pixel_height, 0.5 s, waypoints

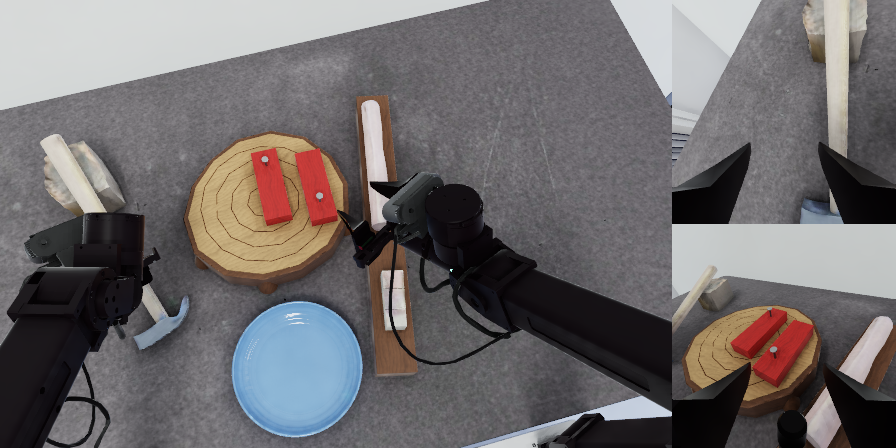R 32 619 303, -68 40 61, 69 10 71, 69. L -353 630 181, -60 75 28, 72 34 61, 62. Camera 752, -1 92 40, 100 1 0

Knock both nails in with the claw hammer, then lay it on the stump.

R394208148530465523501 L122241111500500500499
